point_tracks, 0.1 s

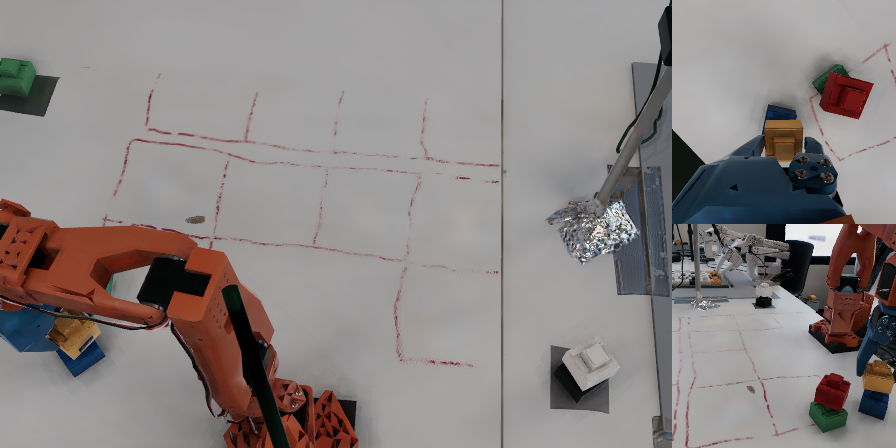R -224 86 758, 3 46 89, 62 -71 35, 30. Camera 763, 0 -47 -88
0: (20.1, 266.1, 0.652)
1: (46.7, 349.3, 0.749)
2: (89.9, 304.5, 0.767)

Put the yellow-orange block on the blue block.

0: (12.9, 268.1, 0.648)
1: (48.2, 344.1, 0.748)
2: (77.5, 313.7, 0.760)
